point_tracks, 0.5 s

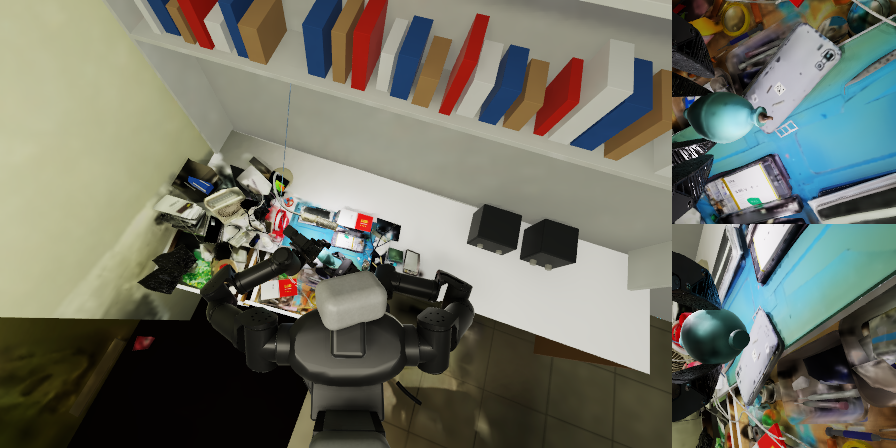R -36 167 1304, -59 -23 77, -62 74 -25, 51. L -60 148 1277, 26 30 92, 61 -79 9, 76. Camera 1369, -1 -33 -94
0: (344.0, 268.8, 1.211)
1: (333.0, 253.9, 1.313)
2: (323.4, 265.6, 1.295)
10: (314.1, 250.6, 1.168)
11: (329.3, 248.0, 1.282)
12: (316.3, 264.7, 1.273)

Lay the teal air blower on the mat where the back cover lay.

0: (341.0, 265.4, 1.219)
1: (329.7, 251.5, 1.319)
2: (321.3, 261.7, 1.303)
10: (296.4, 257.5, 1.101)
11: (315.3, 254.5, 1.212)
12: (296.8, 266.1, 1.219)
